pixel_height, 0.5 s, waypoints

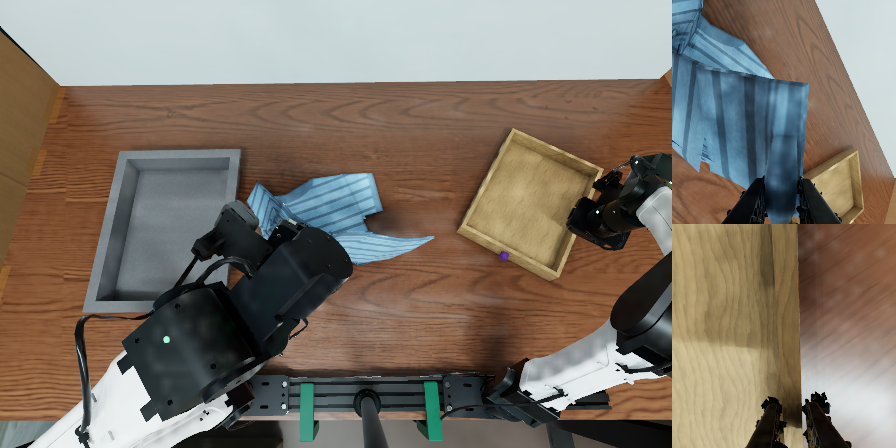R 495 753 259, 10 98 15, 85 0 -52, 8. L -61 471 161, 10 68 73, 53 -66 54, 12. Camera 799, -3 94 35, 100 3 0

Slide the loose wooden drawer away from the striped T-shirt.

R581231043501502499492 L290268274497499499488
